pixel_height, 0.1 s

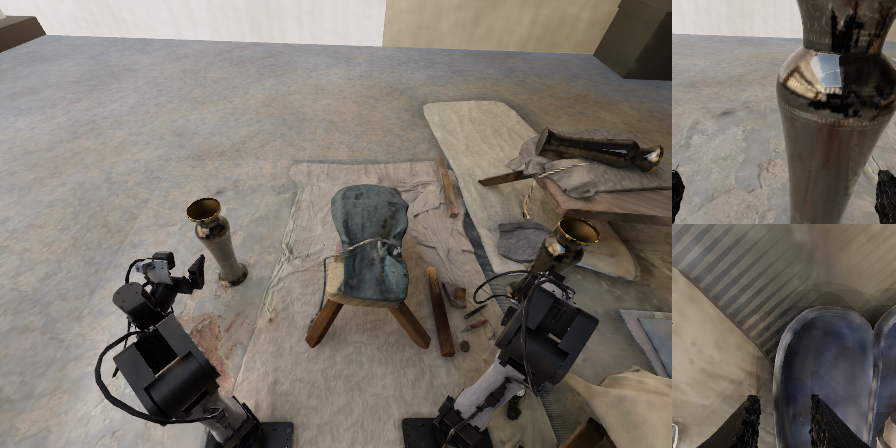R 506 841 336, 15 98 -9, 75 -18 -64, 27. L -407 652 485, 12 2 99, 99 -2 -12, 93. Camera 870, 0 73 68, 100 0 0

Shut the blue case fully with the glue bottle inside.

R515343013498497503499 L185258218500500500501
